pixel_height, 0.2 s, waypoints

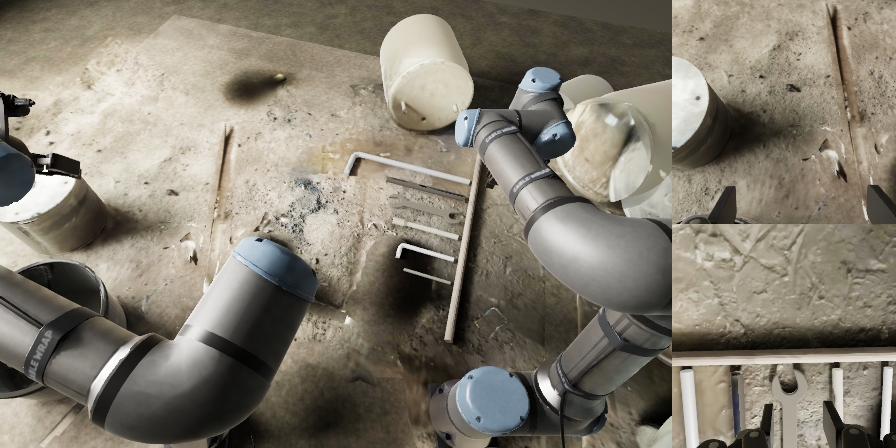R 437 788 686, 0 100 -1, -31 -1 -95, 37. L -536 561 493, -2 88 48, 100 2 1, 88. Camera 996, 1 83 56, 100 -1 0

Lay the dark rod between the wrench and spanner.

done
